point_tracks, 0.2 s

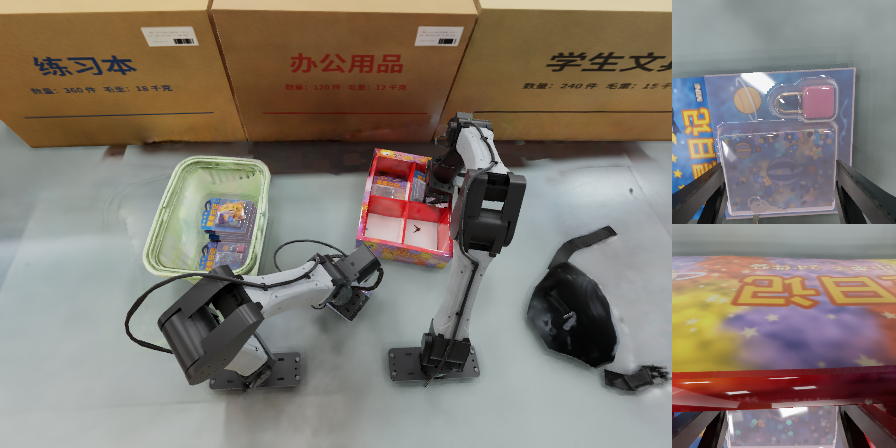R 254 -87 972, -21 44 87, -20 85 -48, 69. L 18 181 866, 12 33 94, 77 56 -29, 69. Camera 867, 1 -49 -87
0: (449.5, 166.9, 0.867)
1: (429.2, 179.6, 0.993)
2: (426.7, 205.7, 0.950)
10: (337.7, 290.0, 0.754)
11: (357.5, 308.9, 0.853)
12: (329.2, 286.2, 0.879)

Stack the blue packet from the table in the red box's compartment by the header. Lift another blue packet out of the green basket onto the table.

0: (447.6, 168.4, 0.880)
1: (428.0, 184.5, 1.003)
2: (426.3, 207.9, 0.957)
10: (337.7, 289.7, 0.755)
11: (356.8, 308.4, 0.854)
12: (330.4, 287.1, 0.880)
